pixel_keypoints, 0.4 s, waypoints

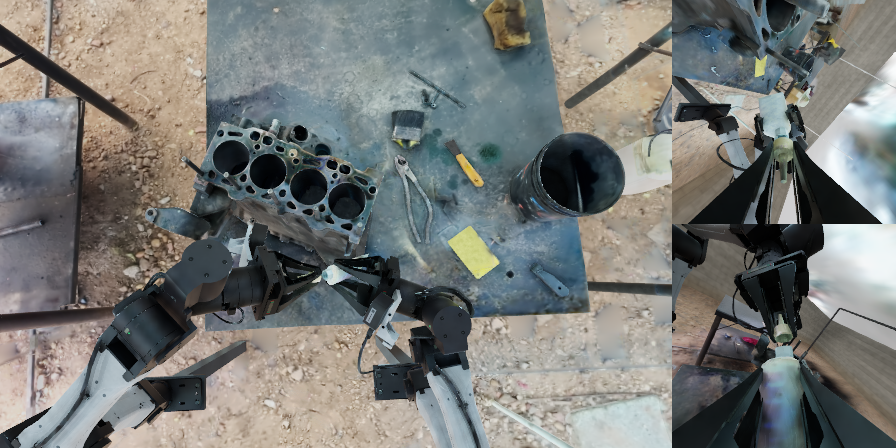R 3 83 630, -94 -33 -6, 33 -85 -42, 35. L -40 82 596, 87 -7 49, 31 -70 -65, 20. Camera 981, 0 -17 -99

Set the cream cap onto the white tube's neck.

R569609500498591497506559504 L409595515485568523480586511
